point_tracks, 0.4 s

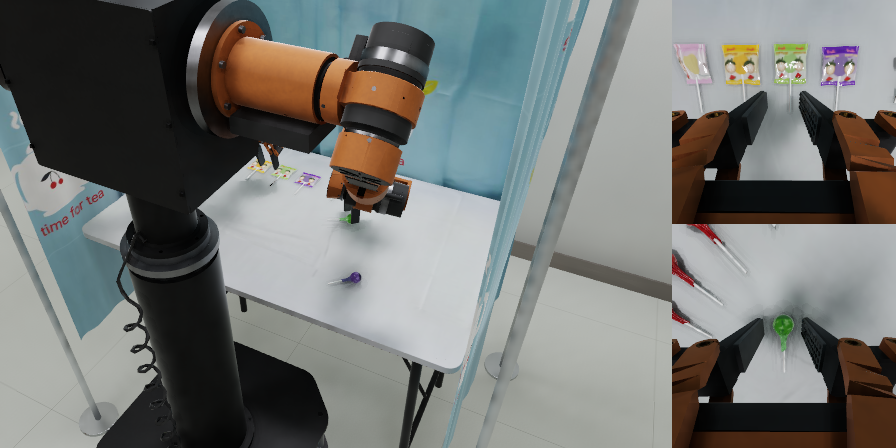R 40 -28 1427, -1 78 63, 32 60 -73, 44. L -186 -170 1546, 11 61 79, 90 28 -34, 37. Camera 902, 1 -78 -63
0: (352.8, 173.6, 1.351)
1: (347.4, 205.6, 1.451)
2: (355.9, 220.4, 1.404)
10: (259.3, 130.3, 1.452)
11: (277.6, 165.0, 1.536)
12: (259.9, 160.0, 1.556)

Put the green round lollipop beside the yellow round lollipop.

0: (352.4, 176.8, 1.357)
1: (349.1, 212.1, 1.444)
2: (353.3, 219.4, 1.421)
10: (259.4, 130.2, 1.452)
11: (277.8, 165.0, 1.536)
12: (259.8, 159.9, 1.556)
